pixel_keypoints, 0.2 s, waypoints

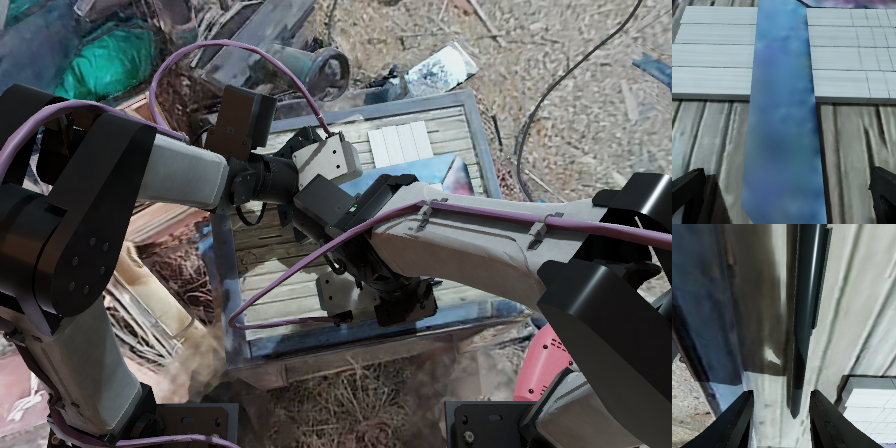R 89 86 688, 25 31 92, -21 -91 36, 30. L 5 -47 753, 74 7 67, 22 91 -34, 89. Camera 698, -1 -36 -93

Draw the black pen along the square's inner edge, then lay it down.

R600553411615624424601559429 L417406438503488440486374449
